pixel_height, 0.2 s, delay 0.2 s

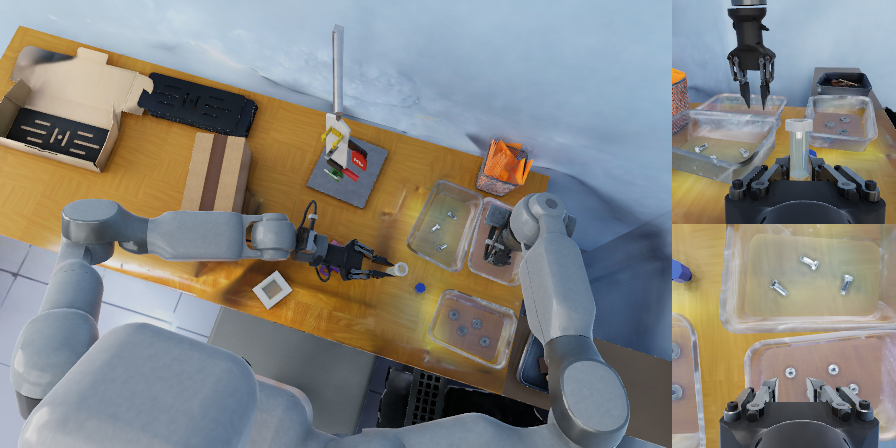R 368 1231 282, 0 100 0, 37 0 93, 35. L 126 1196 235, 92 36 -16, -17 0 -98, 22. Camera 1282, 0 96 28, 100 0 0

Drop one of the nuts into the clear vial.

R490256037499500500491 L392271087500500500478
